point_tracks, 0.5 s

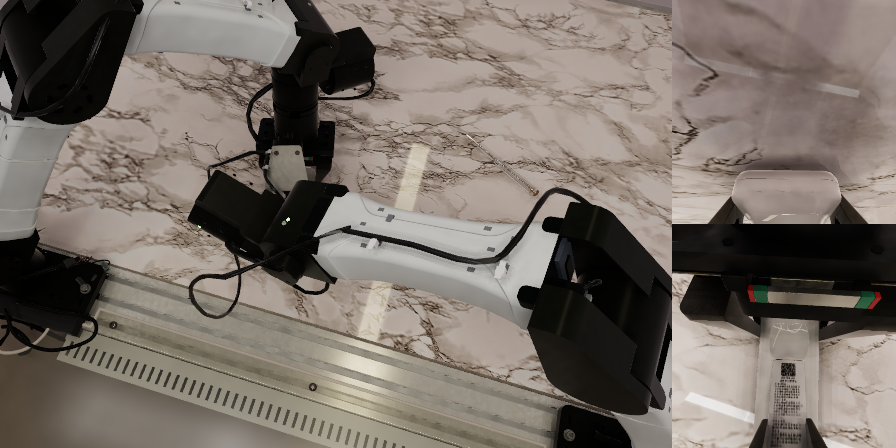R -56 -9 706, -4 -19 98, 100 -3 4, 23. L -56 -60 772, -3 68 73, 100 5 0, 51. Camera 701, 2 -40 -92
0: (289.9, 236.4, 0.589)
1: (277.6, 217.7, 0.706)
2: (309.7, 216.8, 0.707)
10: (295.9, 113.9, 0.684)
11: (322.1, 183.7, 0.773)
12: (273.2, 181.4, 0.772)

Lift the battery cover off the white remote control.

0: (292.7, 252.4, 0.575)
1: (284.0, 220.5, 0.689)
2: (308.9, 219.7, 0.690)
10: (295.8, 120.3, 0.688)
11: (312.5, 190.2, 0.774)
12: (278.3, 187.7, 0.774)
